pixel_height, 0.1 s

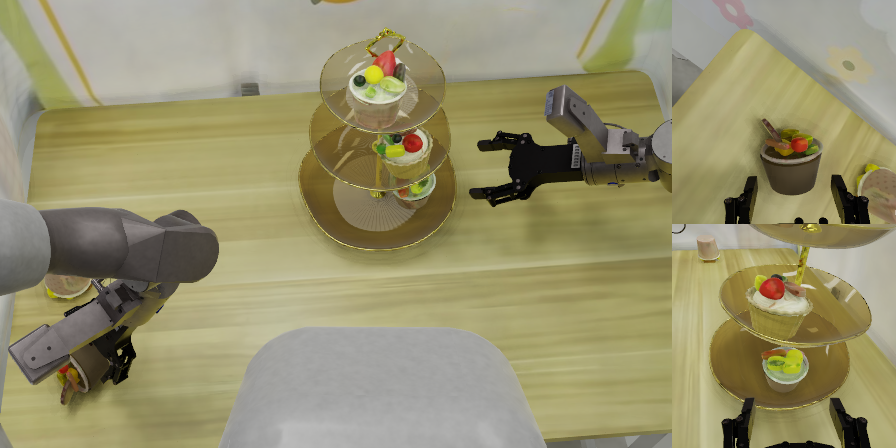R 202 939 664, -87 44 23, 21 -8 97, 70. L -308 983 415, -51 86 -4, -61 -33 72, 69. Camera 1047, 0 85 52, 100 0 0

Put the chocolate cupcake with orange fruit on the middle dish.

R483169108500500500501 L086359044499499499501
